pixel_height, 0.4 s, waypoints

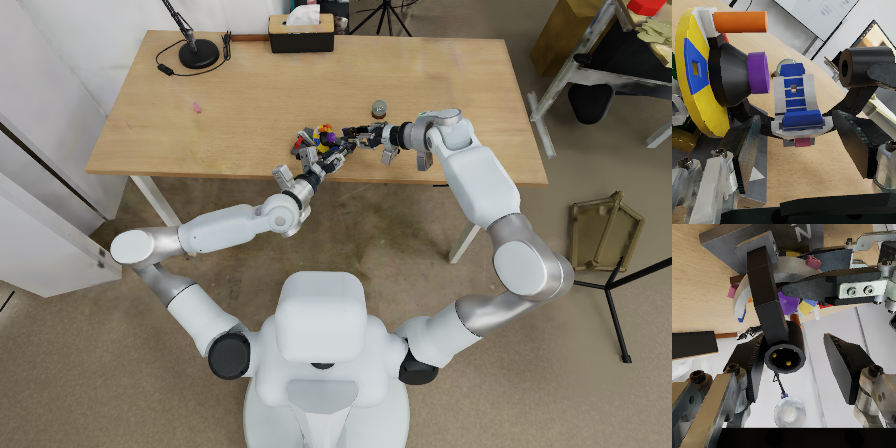R 41 759 696, -79 44 43, -56 -22 -80, 45. L 22 814 695, 53 14 84, 69 -64 -34, 55. Camera 877, 1 88 48, 100 -1 0

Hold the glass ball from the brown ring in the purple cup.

R361122157502501494501 L334154071506505510501
